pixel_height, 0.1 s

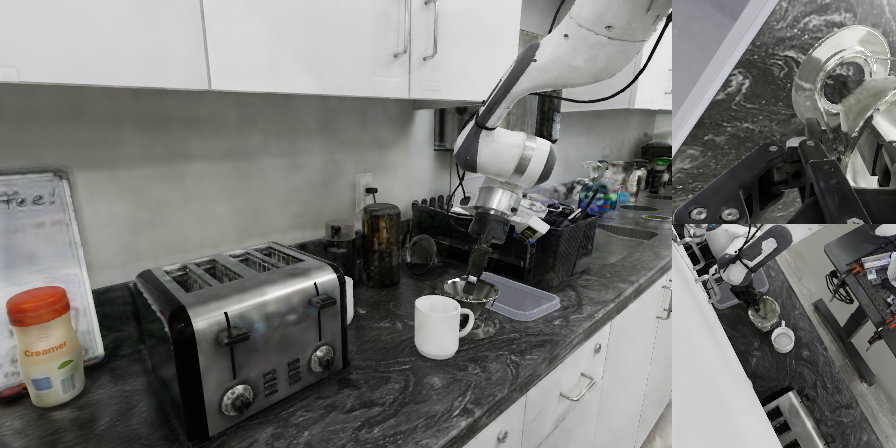R 271 328 731, -37 88 -30, -28 -41 -87, 30. Camera 390, -1 24 97, 100 3 0

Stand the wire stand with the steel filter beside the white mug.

R470284072499500500499
